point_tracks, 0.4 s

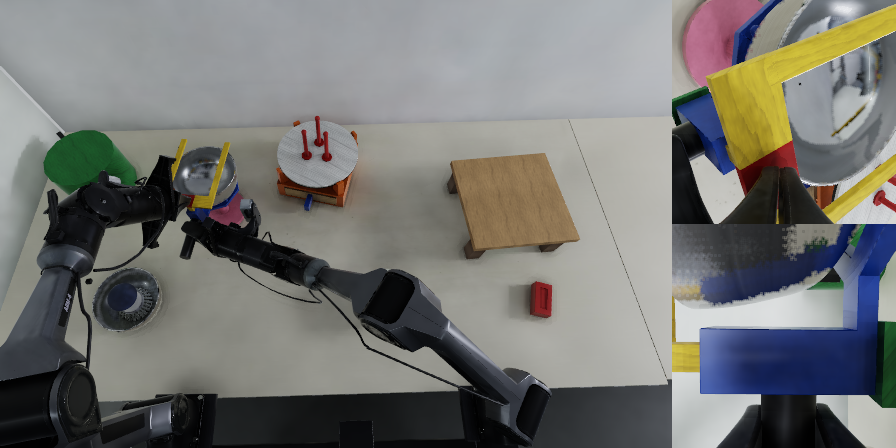R -296 12 796, -93 -32 18, 2 44 90, 20. L -295 -46 737, 21 -13 97, 28 -94 -19, 0. Camera 857, -1 -44 -90
0: (244.3, 248.9, 0.774)
1: (189.1, 225.6, 0.778)
2: (196.0, 233.9, 0.814)
10: (137.2, 205.2, 0.621)
11: (182.7, 194.8, 0.736)
12: (180.6, 204.8, 0.739)

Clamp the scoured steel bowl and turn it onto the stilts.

0: (243.6, 248.1, 0.773)
1: (189.8, 227.0, 0.784)
2: (193.3, 231.1, 0.802)
10: (143.8, 211.1, 0.642)
11: (187.3, 200.7, 0.757)
12: (185.1, 210.4, 0.760)
